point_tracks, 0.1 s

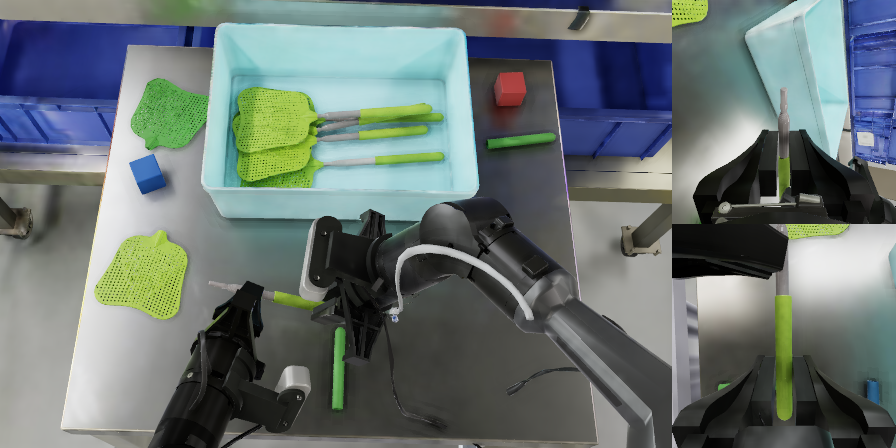R -14 88 773, -54 35 77, 13 -87 48, 12. L -91 79 757, 21 -60 77, 31 -71 -64, 9. Camera 842, 3 -41 -91
0: (389.3, 272.1, 0.681)
1: (321.4, 318.5, 0.765)
2: (325.3, 291.3, 0.781)
10: (211.2, 385.3, 0.665)
11: (253.4, 289.3, 0.748)
12: (247.1, 306.4, 0.766)

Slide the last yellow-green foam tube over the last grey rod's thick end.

0: (380.6, 263.0, 0.666)
1: (304.8, 300.8, 0.749)
2: (309.2, 278.4, 0.761)
10: (232.9, 397.7, 0.663)
11: (280.9, 307.1, 0.749)
12: (275.5, 318.8, 0.762)
